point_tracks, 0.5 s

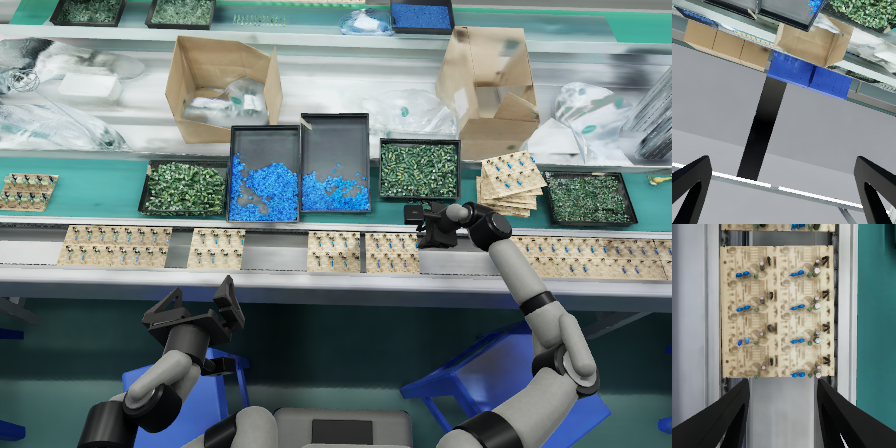R 212 34 1102, -44 40 80, 2 -89 45, 43. L -214 105 714, -2 -65 76, -95 24 19, 89. Camera 1064, 2 -47 -88
0: (453.1, 217.9, 1.005)
1: (422.2, 249.4, 1.087)
2: (420.5, 226.2, 1.116)
10: (185.0, 354.2, 0.623)
11: (173.2, 296.2, 0.724)
12: (234.0, 281.5, 0.703)

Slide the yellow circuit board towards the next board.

0: (454.5, 214.2, 0.987)
1: (422.1, 246.7, 1.067)
2: (420.2, 222.9, 1.097)
